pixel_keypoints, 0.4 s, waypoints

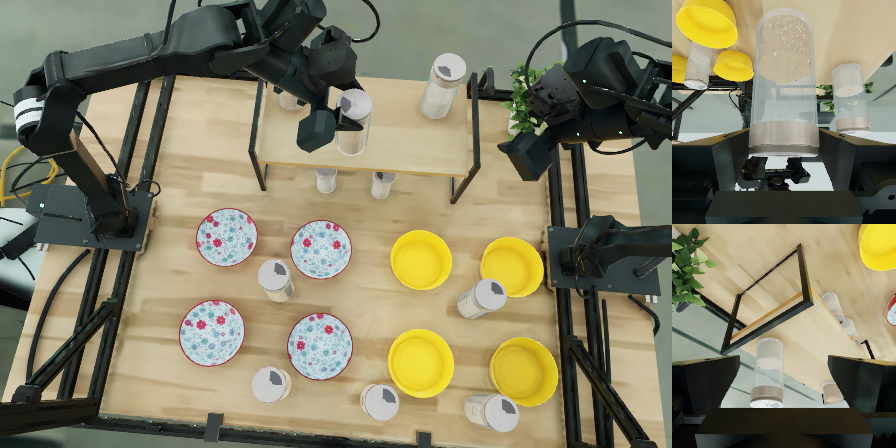R 290 -147 739, -42 -8 90, -68 69 -25, 80. L 33 -177 729, 77 28 58, 10 -94 33, 56. Camera 926, 2 -32 -95

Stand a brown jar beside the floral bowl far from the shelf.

R732328497693316501648369502 L414332477477409450462435470
